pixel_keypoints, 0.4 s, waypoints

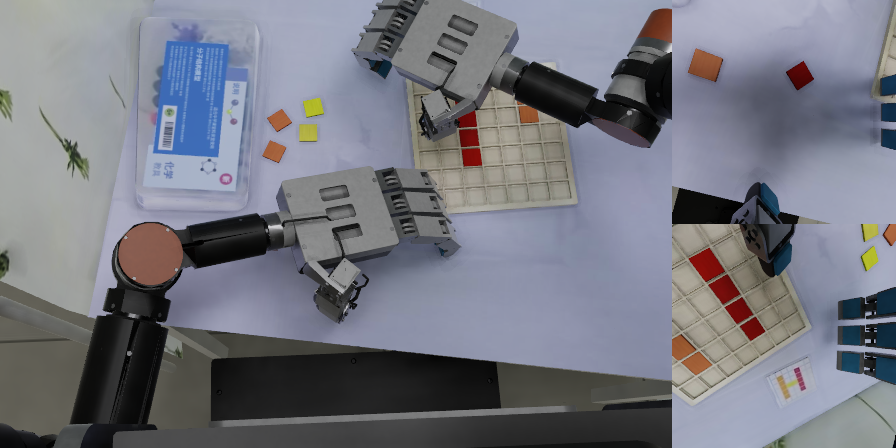R 112 -175 936, 20 15 97, 42 88 -22, 75, tips -101 -52 143, -122 -144 145, -95 -161 142, -67 -177 139. L 31 67 891, -15 40 90, 66 -64 39, 142, tips -105 37 147, -155 202 129, -125 219 128, -94 234 127. Camera 907, 0 -28 -96

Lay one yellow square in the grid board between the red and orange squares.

R552239502547246502581337501t500500500i500500500m500500500r500501500 L543525500564515501481645499i501499501m500499500r500499500
